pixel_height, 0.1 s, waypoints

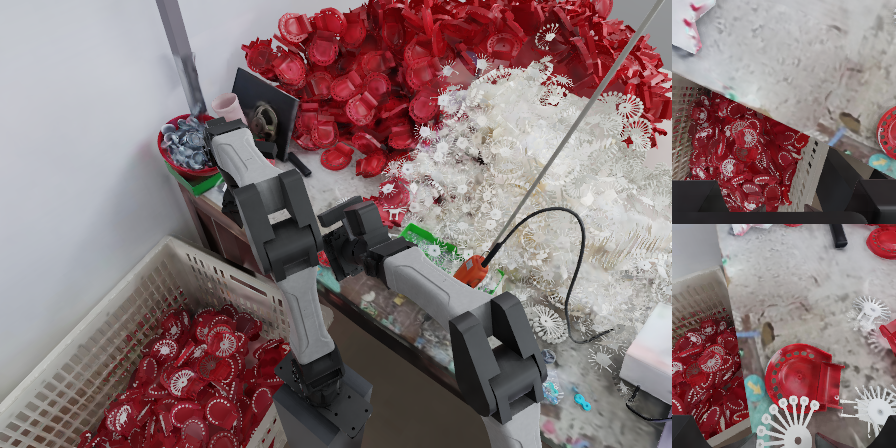R 18 803 534, -41 69 59, 82 0 57, 48. L -191 745 596, 6 97 22, 97 -1 -22, 33. Camera 1302, 0 78 63, 100 0 0

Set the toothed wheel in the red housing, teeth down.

R337255493500500500490 L249226557500499500501
